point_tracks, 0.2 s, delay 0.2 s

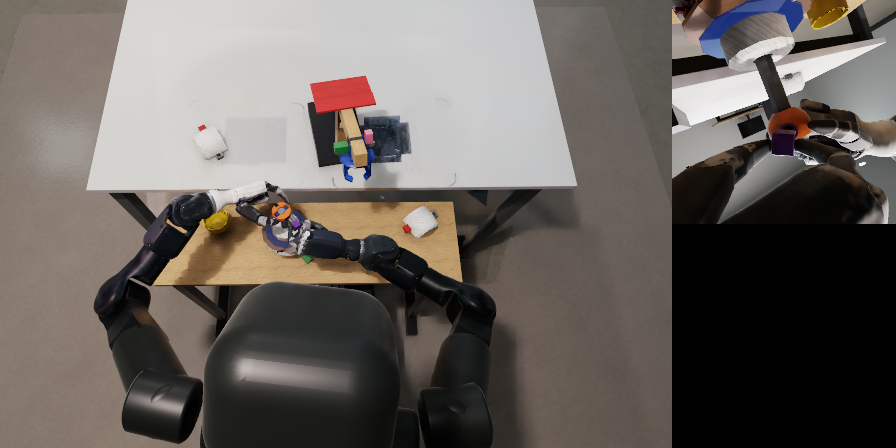R -97 2 1059, -62 -60 50, -77 36 -53, 15, tips -1 93 167, 6 134 172, -6 102 117, -26 105 118, -44 107 116. L -131 -30 1072, 79 49 36, 37 -86 34, 46, tips -6 73 182, -5 139 187, 9 98 122, 27 101 123, 45 104 119. Camera 1085, 0 -37 -93
0: (326.2, 257.4, 0.999)
1: (301.3, 222.4, 1.069)
2: (289.1, 227.7, 1.050)
3: (-0.001, 0.093, 0.167)
4: (0.006, 0.134, 0.172)
5: (-0.006, 0.102, 0.117)
6: (-0.026, 0.105, 0.118)
7: (-0.044, 0.107, 0.116)
10: (237.7, 185.6, 1.029)
11: (287.1, 199.9, 1.084)
12: (275.8, 223.3, 1.061)
13: (-0.006, 0.073, 0.182)
14: (-0.005, 0.139, 0.187)
15: (0.009, 0.098, 0.122)
16: (0.027, 0.101, 0.123)
17: (0.045, 0.104, 0.119)

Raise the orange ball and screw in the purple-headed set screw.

0: (322.9, 254.7, 1.000)
1: (295.2, 221.2, 1.065)
2: (288.4, 224.2, 1.054)
10: (237.8, 185.7, 1.029)
11: (285.9, 202.6, 1.081)
12: (277.2, 220.5, 1.064)
13: (-0.006, 0.072, 0.182)
14: (-0.005, 0.140, 0.187)
